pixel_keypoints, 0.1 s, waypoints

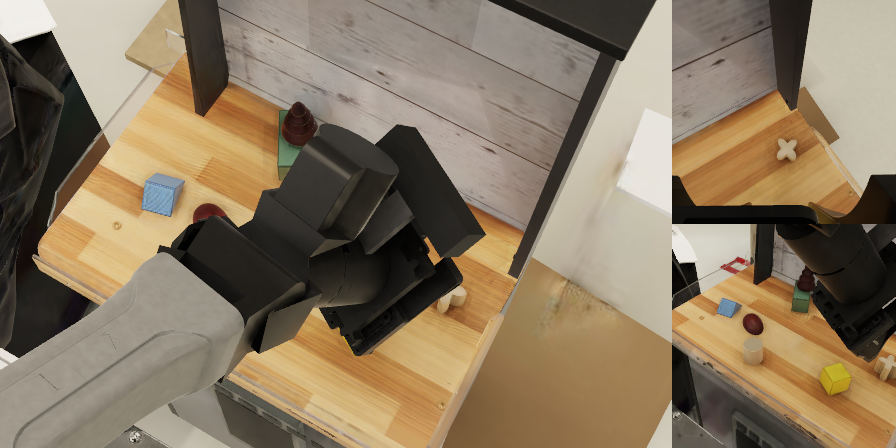R 37 55 811, 57 1 82, 48 81 -35, 49. Camera 841, 0 -41 -91

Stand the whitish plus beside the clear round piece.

R491612516571541504613656499
